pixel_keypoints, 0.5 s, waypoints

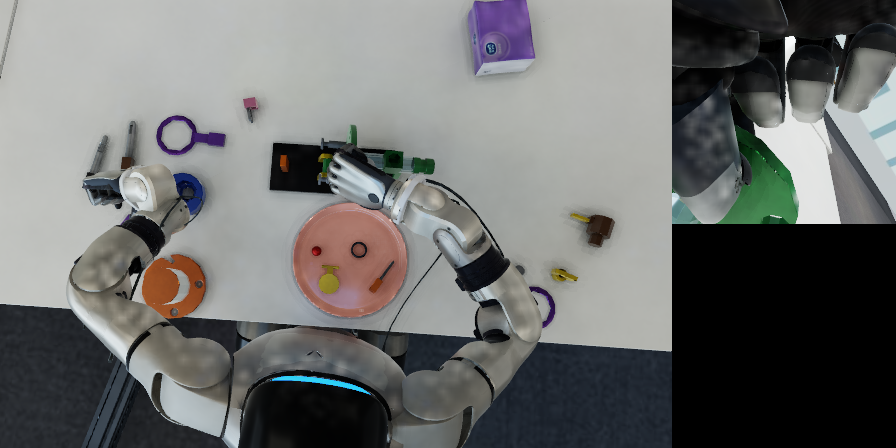R 24 -97 787, 1 -65 76, 99 9 6, 9, tips -9 -87 121, -11 -108 121, -1 -82 78, 13 -84 73, 29 -88 66. L -352 -21 875, -9 57 82, -75 -58 32, 29, tips 20 69 134, 19 111 132, 20 80 83, 32 82 74, 44 86 63. Camera 899, 0 -12 -99

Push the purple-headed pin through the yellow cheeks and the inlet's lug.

R517479500509403500522404500t500500500i500500500 L275427525286483522302505524i500500500
